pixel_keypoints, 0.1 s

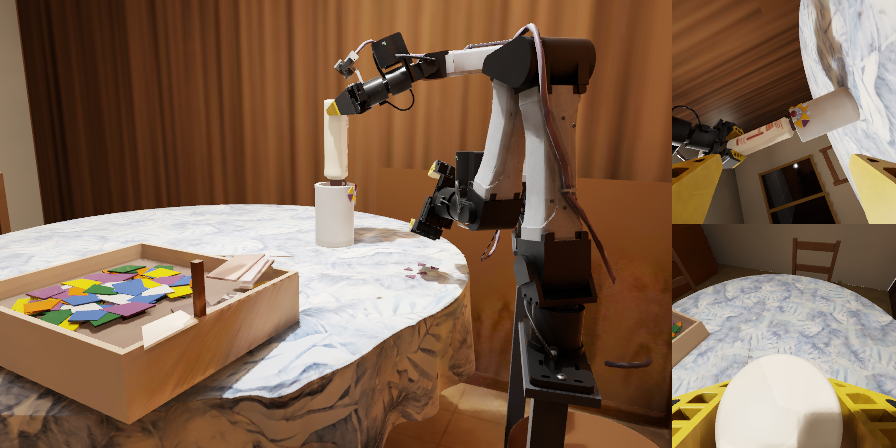R -8 -269 1207, -91 38 15, 7 -21 97, 55. L 185 -53 1051, -31 -14 94, -35 94 2, 94. Camera 326, 0 -98 -22

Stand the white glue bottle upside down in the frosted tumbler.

R542303500496335516497335484 L620471500578503500600422500
